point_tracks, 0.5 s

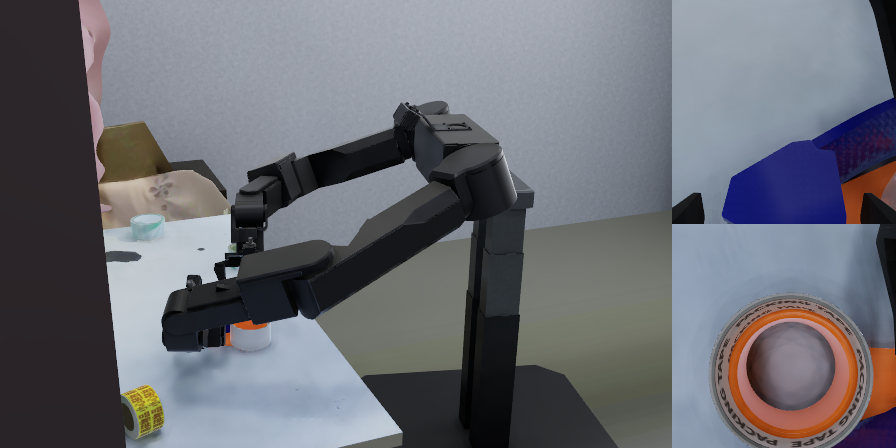R -174 149 1645, 3 100 -8, -100 2 -9, 99. L -269 204 1626, 4 0 100, 100 0 -4, 63. Base. Camera 796, 0 -94 -34
0: (249.9, 238.1, 1.654)
1: (280.1, 295.6, 1.650)
2: (221.8, 297.3, 1.640)
10: (190.6, 332.3, 1.506)
11: (223.9, 324.6, 1.625)
12: (183.0, 324.3, 1.628)
base: (0.000, 0.000, 0.000)

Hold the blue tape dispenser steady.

0: (250.0, 238.3, 1.654)
1: (280.2, 295.9, 1.649)
2: (221.8, 297.5, 1.639)
10: (190.6, 331.6, 1.509)
11: (224.1, 324.4, 1.628)
12: (182.8, 324.2, 1.631)
